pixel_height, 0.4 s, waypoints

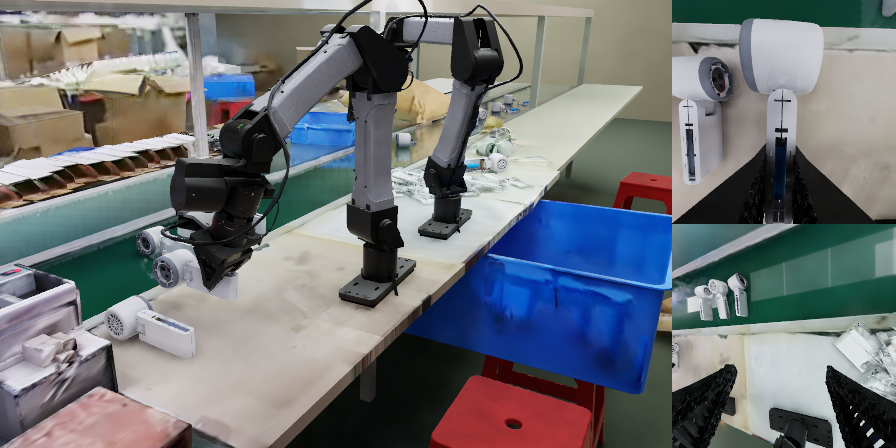R 62 238 1472, -51 86 -4, 53 35 77, 93. L -196 392 858, -35 92 20, 52 2 85, 20. Camera 460, 0 33 95, 100 0 0

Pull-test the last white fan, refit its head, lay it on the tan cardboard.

R373128207495498486501 L218295042504498500480
